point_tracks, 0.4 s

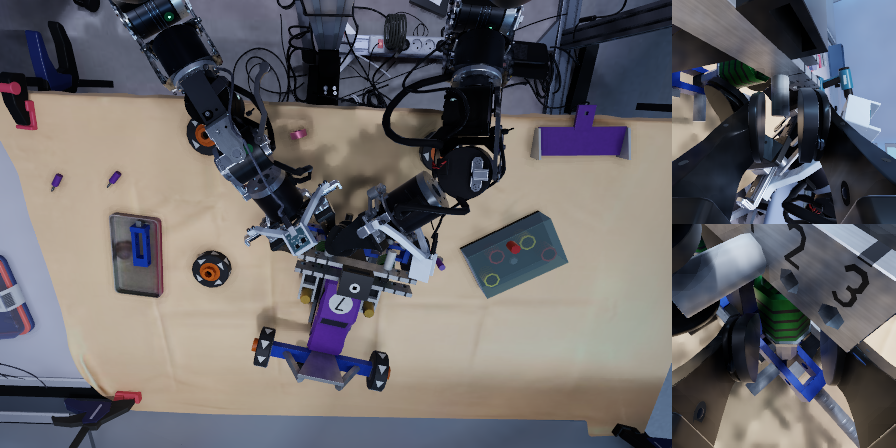R -26 35 591, 46 64 61, -85 51 9, 42. L 1 26 522, -74 49 46, -42 21 -88, 20. Camera 679, -2 34 -94
0: (278.2, 193.8, 0.518)
1: (336.2, 236.2, 0.588)
2: (303.5, 255.9, 0.594)
10: (407.2, 197.8, 0.466)
11: (330.5, 246.2, 0.504)
12: (342.4, 238.9, 0.540)

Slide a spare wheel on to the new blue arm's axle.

0: (255.4, 161.8, 0.494)
1: (314.3, 210.5, 0.572)
2: (278.8, 228.2, 0.578)
10: (429.8, 172.1, 0.457)
11: (350.2, 224.0, 0.494)
12: (362.5, 220.7, 0.529)
